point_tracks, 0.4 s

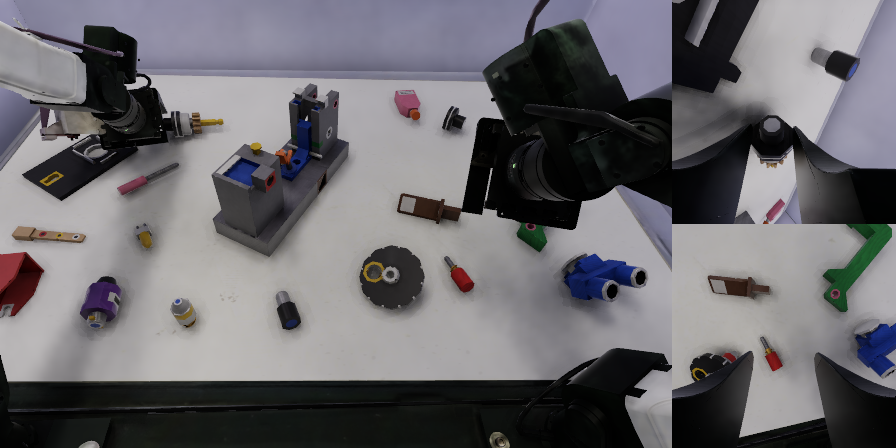R 204 -23 479, 15 -7 99, 98 17 -13, 62. L -333 -188 735, -26 -5 96, -15 -98 -9, 41. Camera 483, 3 -65 -76
0: (537.3, 207.6, 0.361)
1: (468.0, 199.9, 0.485)
2: (536.5, 210.5, 0.474)
10: (146.6, 110.0, 0.619)
11: (156.5, 108.3, 0.732)
12: (162.8, 140.9, 0.738)

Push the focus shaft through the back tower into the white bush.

0: (537.3, 207.7, 0.361)
1: (467.8, 200.1, 0.485)
2: (536.8, 210.6, 0.474)
10: (147.2, 109.7, 0.623)
11: (157.9, 107.9, 0.736)
12: (163.8, 140.7, 0.741)
